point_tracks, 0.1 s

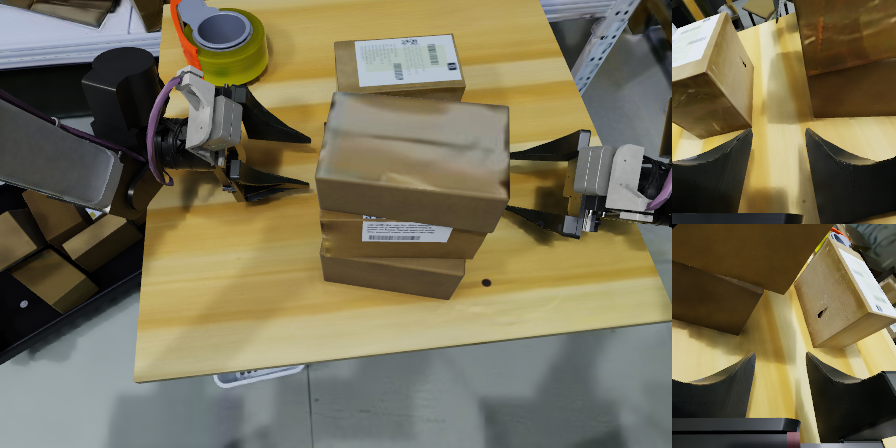R 195 -49 550, -95 -14 26, 12 -99 -8, 53. L -43 -77 572, 100 4 4, -3 98 -20, 54. Camera 528, -3 -44 -90
0: (618.1, 194.3, 0.518)
1: (498.6, 212.8, 0.553)
2: (508.1, 150.0, 0.547)
10: (199.7, 155.4, 0.566)
11: (298.6, 189.5, 0.564)
12: (301.5, 131.2, 0.579)

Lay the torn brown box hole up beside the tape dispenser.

0: (609.7, 159.3, 0.533)
1: (494.0, 177.2, 0.569)
2: (504.2, 118.0, 0.550)
10: (202.8, 133.6, 0.572)
11: (303.0, 161.0, 0.585)
12: (301.4, 103.7, 0.581)
